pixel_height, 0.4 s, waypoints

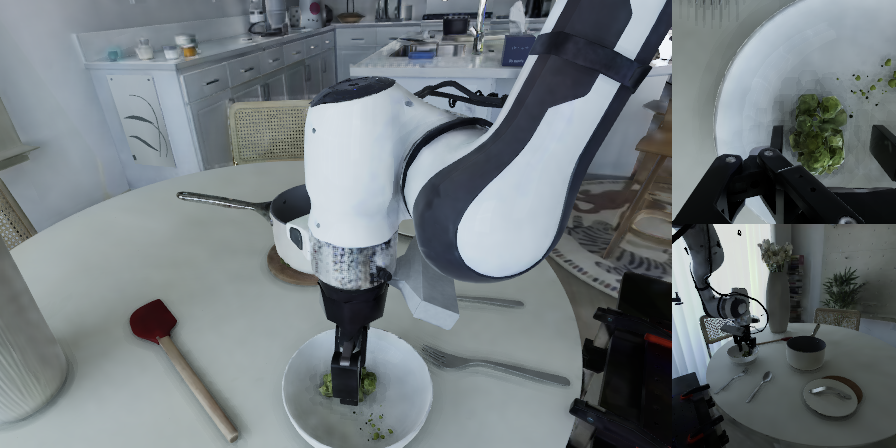R 9 404 322, -1 100 -2, -17 -2 -99, 62. Camera 450, -2 50 87, 100 3 0

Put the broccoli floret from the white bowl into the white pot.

R351381032502497500501
